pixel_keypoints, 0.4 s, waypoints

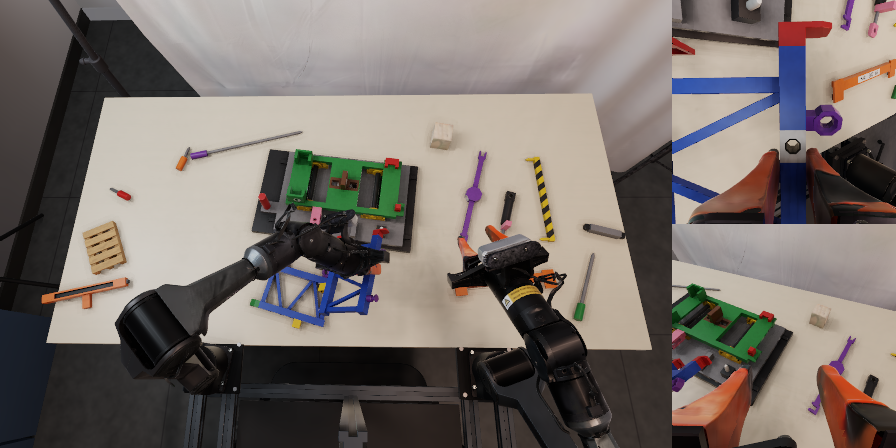R 249 26 714, -20 -63 75, 96 -28 3, 50. L 71 92 842, 61 31 73, 79 -15 -60, 16. Camera 980, -3 -33 -94

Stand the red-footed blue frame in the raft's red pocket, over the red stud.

R677599500623530500658515500 L474510484522519484517530467
